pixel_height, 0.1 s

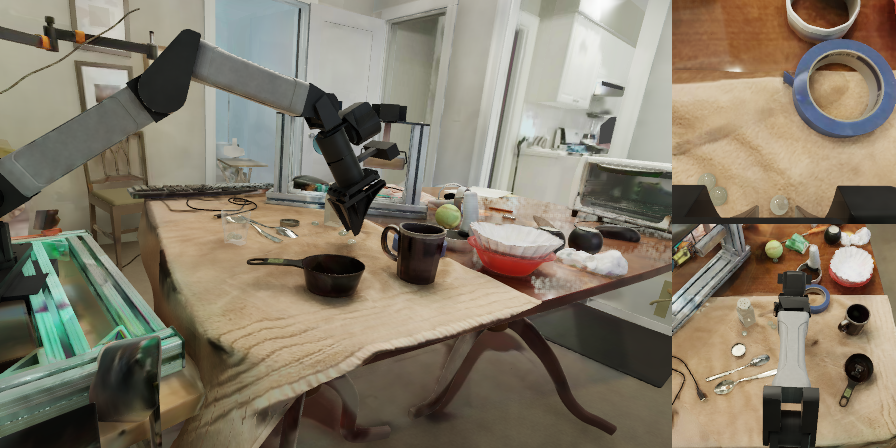R 46 195 741, 48 85 22, 42 0 -91, 32. Camera 232, 2 25 97, 100 -8 0

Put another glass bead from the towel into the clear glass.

R352229036500500499501
